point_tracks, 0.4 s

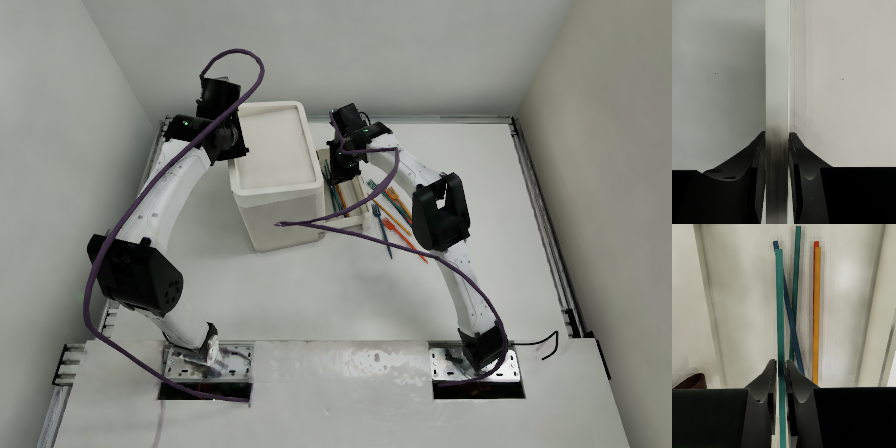R -6 -124 1083, -37 13 92, 93 -4 38, 4. L -240 -170 890, -18 -25 95, 97 -21 13, 15. Camera 950, 0 -50 -87
0: (351.2, 167.8, 0.973)
1: (329.6, 179.3, 1.079)
2: (337.7, 179.4, 1.088)
10: (225.7, 153.6, 0.776)
11: (238.1, 148.0, 0.892)
12: (222.5, 151.0, 0.888)

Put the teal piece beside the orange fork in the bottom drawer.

0: (347.7, 173.5, 0.997)
1: (327.2, 183.1, 1.103)
2: (333.8, 183.1, 1.111)
10: (226.4, 153.6, 0.781)
11: (235.5, 150.0, 0.897)
12: (226.7, 151.6, 0.895)
